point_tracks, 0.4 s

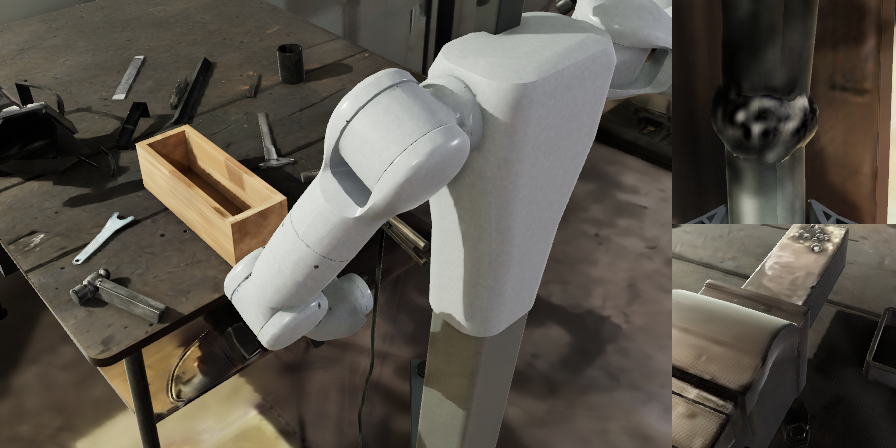R 350 -309 1307, -73 24 64, 44 -55 71, 81. L -107 193 1426, -45 20 87, 44 90 2, 25. Camera 1107, 0 -79 -62
0: (586.4, 31.1, 1.230)
1: (517.6, 68.6, 1.271)
2: (531.2, 47.8, 1.343)
10: (307.4, 313.8, 1.322)
11: (288.2, 329.1, 1.427)
12: (278.1, 309.0, 1.426)

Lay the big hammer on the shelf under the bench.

10: (316.8, 309.2, 1.342)
11: (292.0, 319.0, 1.445)
12: (287.6, 310.3, 1.444)
